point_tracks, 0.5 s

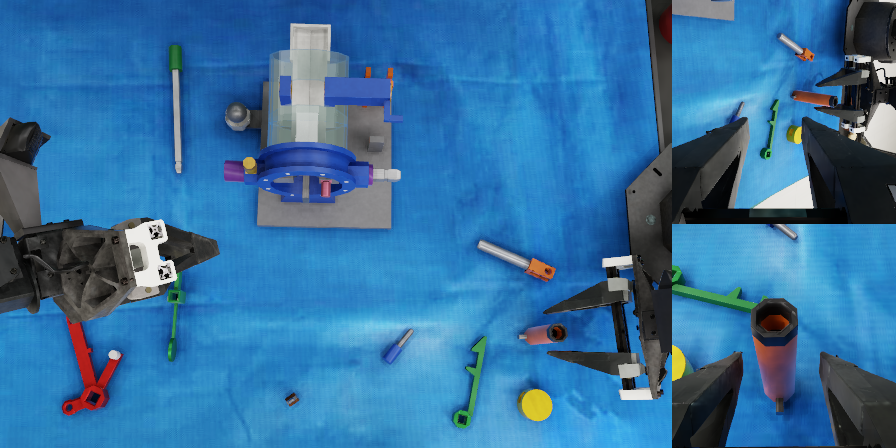R 249 123 749, -88 15 45, -5 -98 21, 37. L -120 22 568, 73 -18 66, 63 -19 -75, 22. Camera 809, 2 -21 -98
0: (673.9, 324.1, 0.695)
1: (559.4, 358.1, 0.743)
2: (553.1, 307.1, 0.755)
10: (54.5, 282.6, 0.489)
11: (207.9, 245.5, 0.552)
12: (184.7, 253.6, 0.584)

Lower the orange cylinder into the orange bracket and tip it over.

0: (665.8, 325.8, 0.698)
1: (552.1, 359.3, 0.746)
2: (546.3, 308.1, 0.759)
10: (54.4, 282.7, 0.489)
11: (207.6, 245.6, 0.552)
12: (184.9, 253.5, 0.583)
